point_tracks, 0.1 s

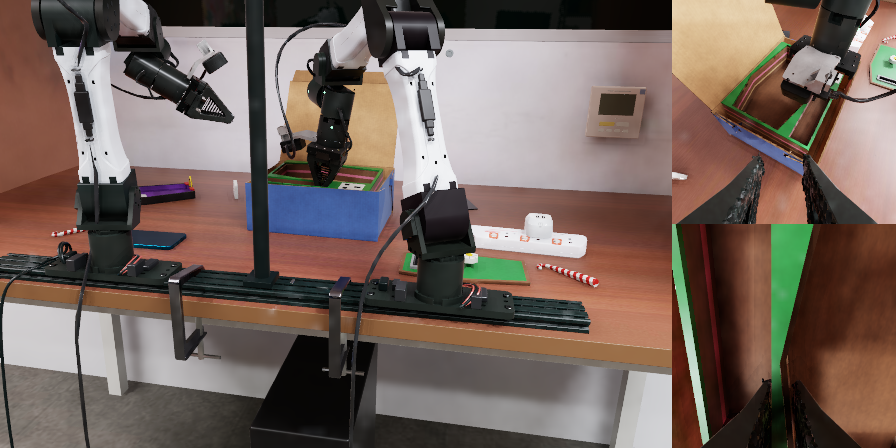R -28 -74 1147, -19 90 39, 22 -34 91, 11. L -211 -207 1114, 82 45 35, 23 30 -92, 24. Camera 367, 1 -95 -31
0: (333.1, 127.6, 1.101)
1: (320.0, 188.6, 1.133)
2: (323.8, 184.2, 1.161)
10: (168.6, 82.3, 1.071)
11: (226.8, 117.5, 1.093)
12: (225.5, 114.5, 1.134)

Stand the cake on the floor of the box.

0: (333.3, 143.5, 1.108)
1: (322.5, 203.9, 1.139)
2: (324.8, 201.2, 1.158)
10: (168.6, 82.2, 1.071)
11: (226.8, 117.5, 1.093)
12: (225.5, 114.5, 1.134)
